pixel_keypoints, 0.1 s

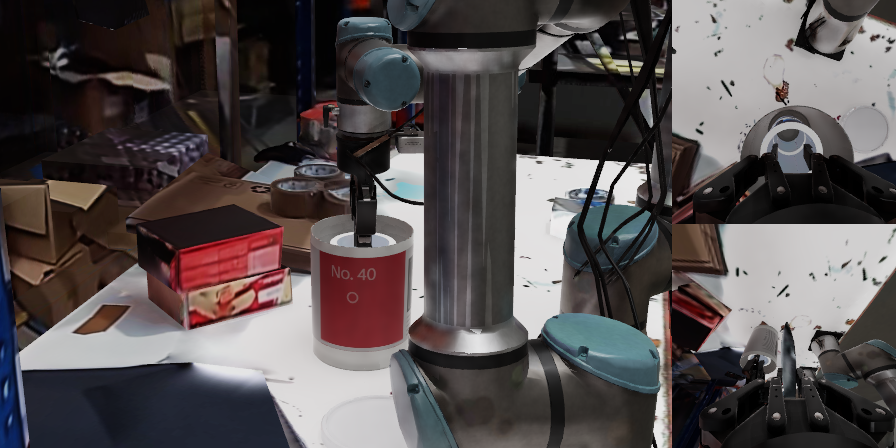R 178 -182 1565, -10 93 -36, 99 5 -14, 25. L 38 31 1456, 0 94 33, 5 33 -94, 45. Camera 670, 0 -94 -33

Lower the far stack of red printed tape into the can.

R618227500607325499620327501 L527421501528548506525530496
